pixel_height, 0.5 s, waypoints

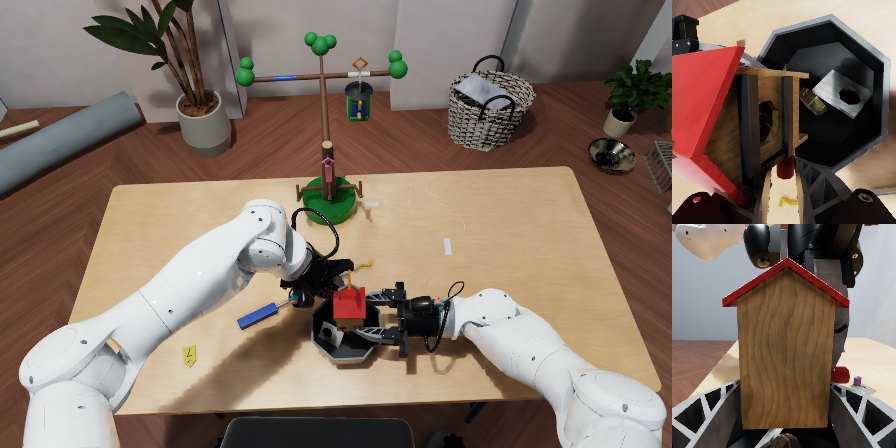R 29 878 398, -100 1 2, 2 0 100, 50. L 1 873 443, 50 86 0, -86 50 1, 13. Camera 974, -1 82 57, 100 1 0

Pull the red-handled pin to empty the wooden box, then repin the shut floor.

R356315096500500500459 L341292100499500500487
